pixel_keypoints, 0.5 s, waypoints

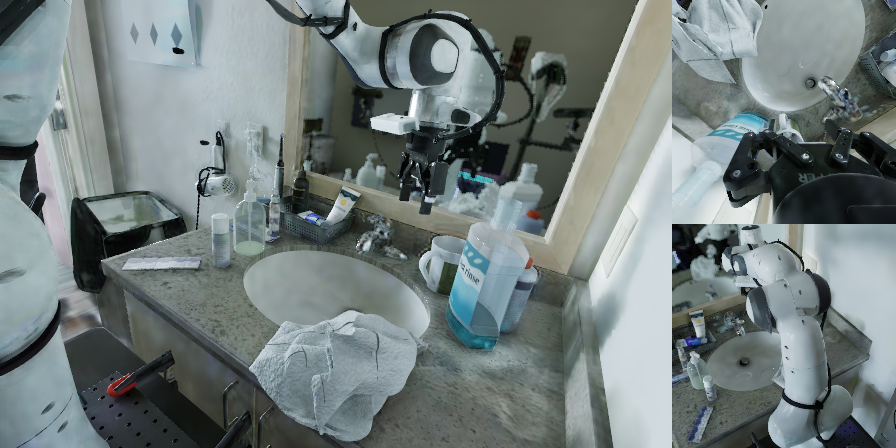R 161 -34 679, -12 94 32, -25 -34 91, 87. Camera 403, 11 -92 -39

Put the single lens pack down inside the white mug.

R588388498590487491566464502
